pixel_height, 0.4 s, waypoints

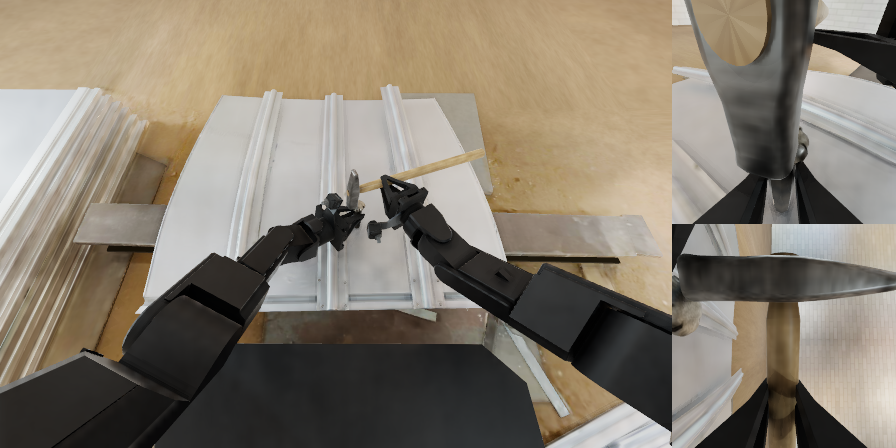R 111 521 410, -51 1 86, 0 -100 2, 18. L 55 614 386, 80 21 57, 59 -4 -81, 21. Base. Camera 808, 0 86 50, 100 -1 0

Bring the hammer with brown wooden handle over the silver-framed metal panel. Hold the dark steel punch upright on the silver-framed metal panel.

R401172326494507501482 L356215193499500500497 B500500500
